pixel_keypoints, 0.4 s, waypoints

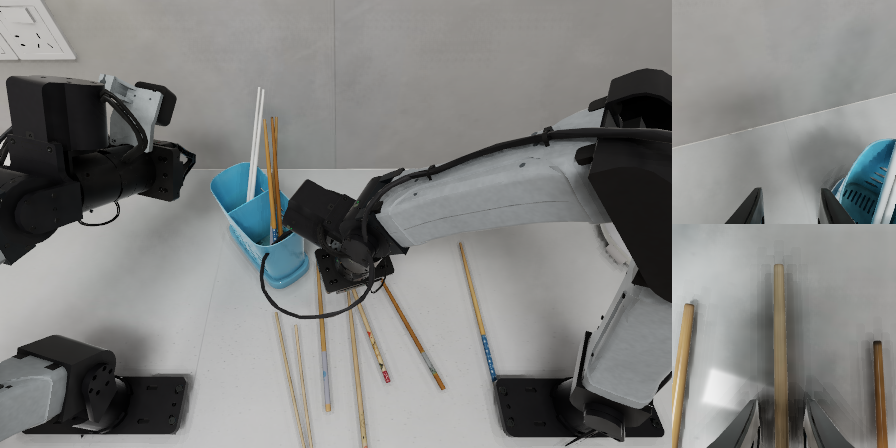R 21 82 619, -7 33 94, 95 -26 16, 24. L -223 -95 534, 21 -32 92, 97 21 -15, 28. Camera 572, -1 -56 -83

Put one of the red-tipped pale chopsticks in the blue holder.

R521548508501580508524570506 L281426500360406499328395501
